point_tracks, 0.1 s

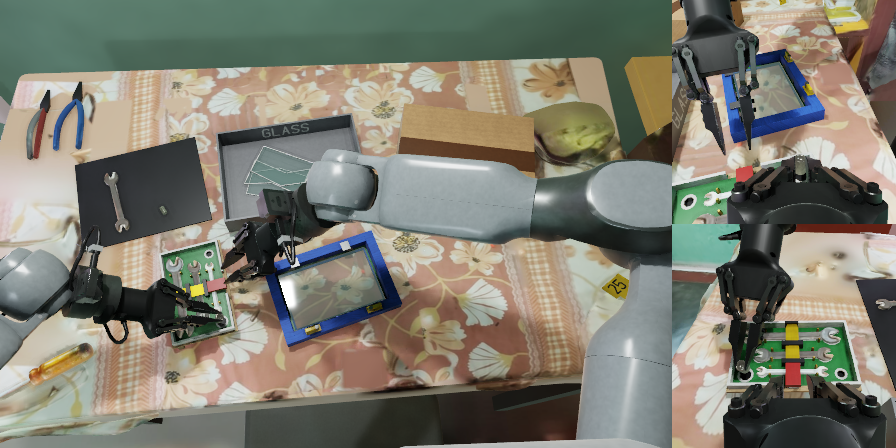R -188 86 883, -64 47 61, -27 -88 39, 28. L -203 157 867, 77 24 59, 2 92 -40, 13. Camera 916, 0 -41 -91
0: (265.9, 242.9, 0.810)
1: (229.6, 286.6, 0.874)
2: (224.3, 261.2, 0.892)
10: (146.6, 306.6, 0.796)
11: (215.7, 326.4, 0.861)
12: (217.1, 307.2, 0.874)

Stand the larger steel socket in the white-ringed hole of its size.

0: (265.9, 243.0, 0.810)
1: (229.6, 286.5, 0.874)
2: (224.3, 261.3, 0.892)
10: (148.3, 307.9, 0.803)
11: (217.0, 324.0, 0.870)
12: (217.8, 312.4, 0.878)
